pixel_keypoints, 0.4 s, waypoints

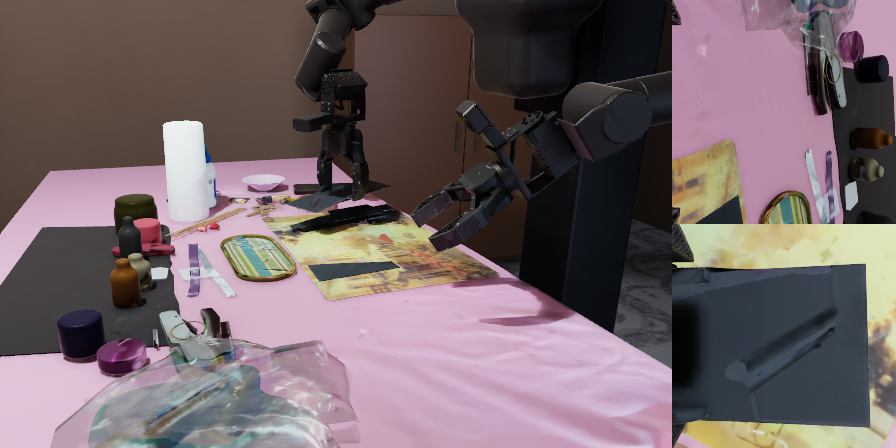R 9 -58 1340, 0 95 31, -69 -23 68, 91. L 119 23 909, -81 58 9, -11 -31 95, 108. Camera 407, 0 -95 -30

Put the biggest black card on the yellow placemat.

R523406422536498423509483424
